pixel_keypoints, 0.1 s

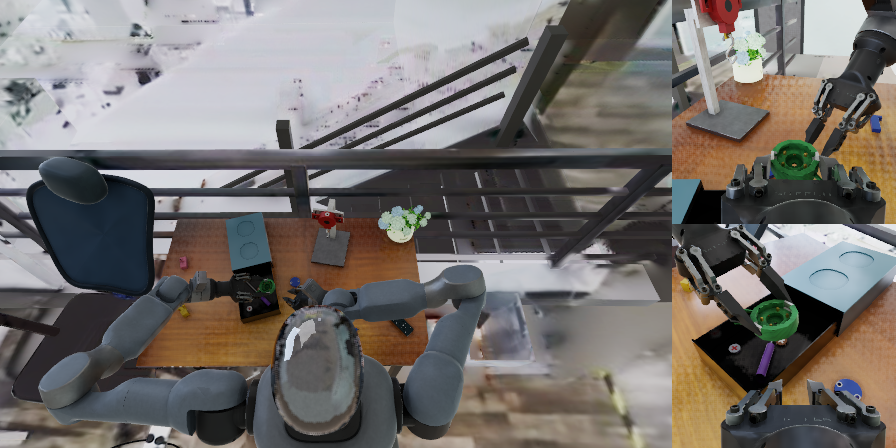R -174 251 1268, -62 5 78, 54 -70 47, 26. L -240 215 1237, 87 3 49, 25 82 -51, 52. Camera 1268, -1 -55 -84

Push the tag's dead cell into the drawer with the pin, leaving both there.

R483609510457616502465596507 L405594507440599513439588497
